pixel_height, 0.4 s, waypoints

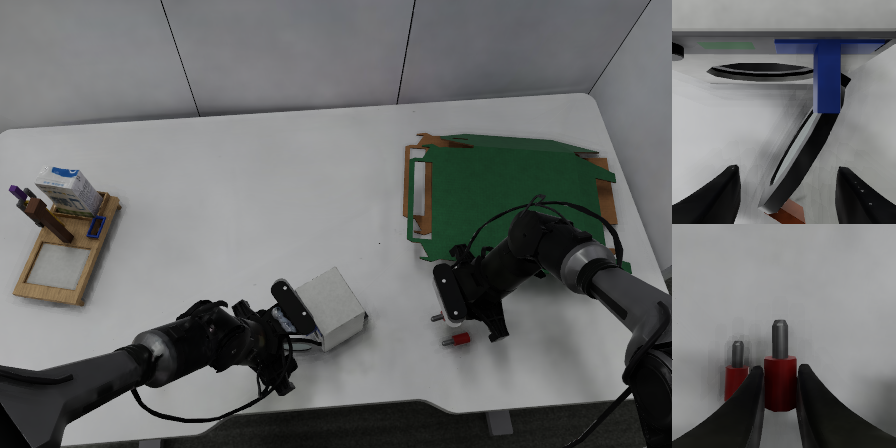R 177 778 245, -32 94 -11, -30 0 95, 16. L -87 801 191, 25 96 14, 52 -1 -85, 49. Camera 845, 0 89 45, 100 0 0

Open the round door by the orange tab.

R454312066500500500484 L290367045501502499501
